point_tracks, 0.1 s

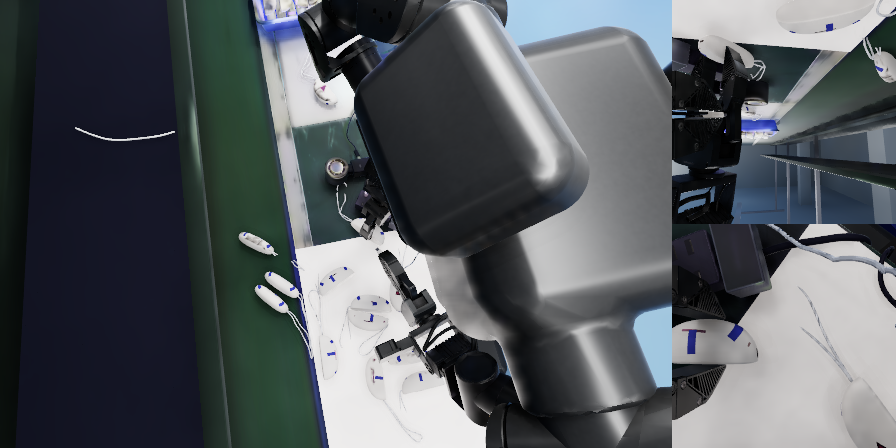R 95 14 1071, -9 43 90, -64 66 -38, 41. L 114 78 936, -45 -76 46, -4 -50 -87, 6. Camera 1040, 0 -33 -94
0: (381.1, 208.3, 0.963)
1: (379.3, 221.6, 1.082)
2: (365.1, 237.2, 1.059)
10: (413.9, 302.3, 0.880)
11: (386.1, 255.4, 0.925)
12: (385.5, 260.1, 0.947)

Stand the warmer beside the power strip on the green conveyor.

0: (381.1, 208.6, 0.962)
1: (375.0, 227.4, 1.074)
2: (370.4, 232.5, 1.066)
10: (413.9, 302.2, 0.880)
11: (386.0, 255.8, 0.927)
12: (385.5, 259.5, 0.944)
